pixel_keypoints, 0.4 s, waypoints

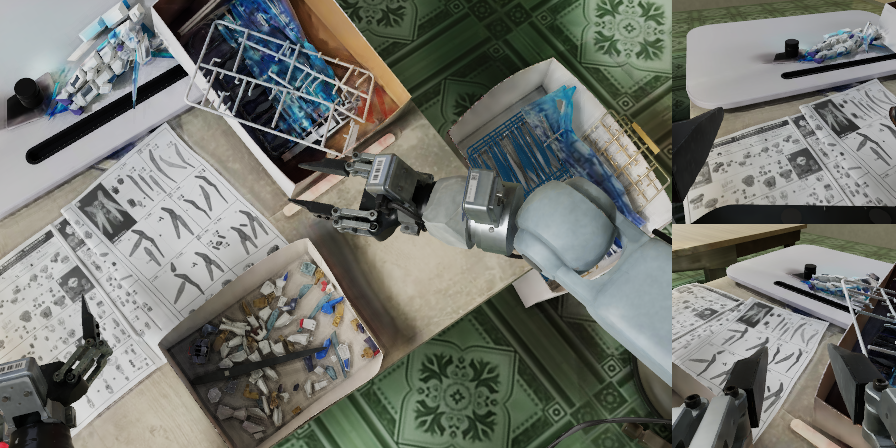R -38 -45 931, -91 -17 39, 27 -94 22, 42. L -323 88 881, -24 -80 56, 97 -24 7, 101. Camera 1245, 0 -33 -94

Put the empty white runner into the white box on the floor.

R598354535494347536517274531
